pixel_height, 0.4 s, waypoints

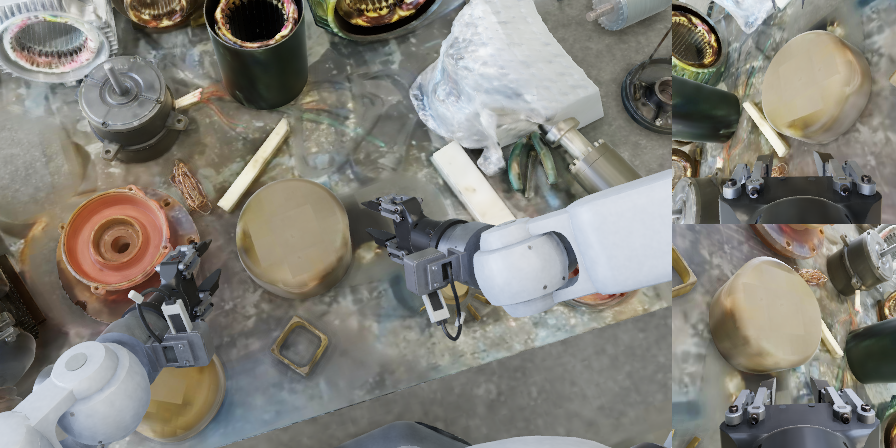R 47 890 345, -51 71 48, -19 -64 74, 40. L -171 882 283, 22 69 69, 19 67 -72, 46. Camera 1000, 0 94 35, 100 0 0

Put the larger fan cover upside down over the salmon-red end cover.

R369217110500500500501 L213255110496499501498
